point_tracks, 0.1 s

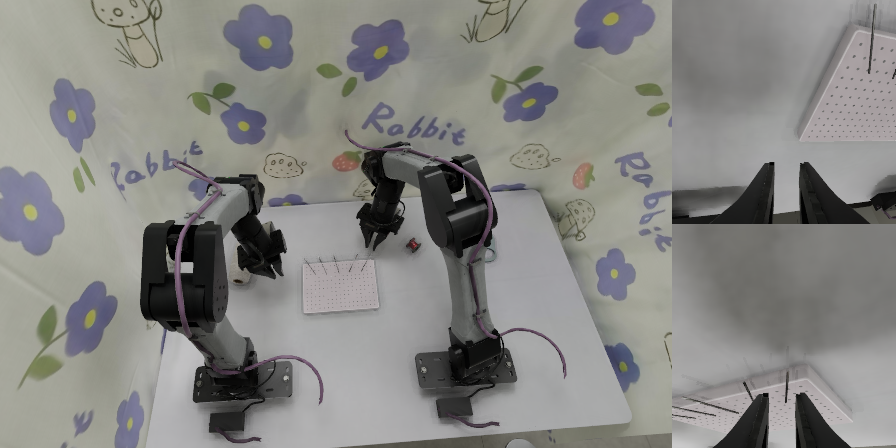R 88 51 967, -19 79 58, 90 38 -23, 13. L -133 109 876, 30 68 67, 93 -38 -3, 13. Camera 898, -1 -52 -86
0: (384.7, 204.6, 0.897)
1: (365.7, 241.9, 0.970)
2: (378.0, 247.2, 0.963)
10: (253.0, 237.7, 0.795)
11: (283.3, 270.0, 0.875)
12: (269.8, 275.5, 0.876)

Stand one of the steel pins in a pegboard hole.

0: (383.8, 205.5, 0.900)
1: (365.0, 243.9, 0.969)
2: (377.0, 249.1, 0.961)
10: (253.1, 237.7, 0.795)
11: (283.2, 270.0, 0.875)
12: (270.0, 275.4, 0.876)
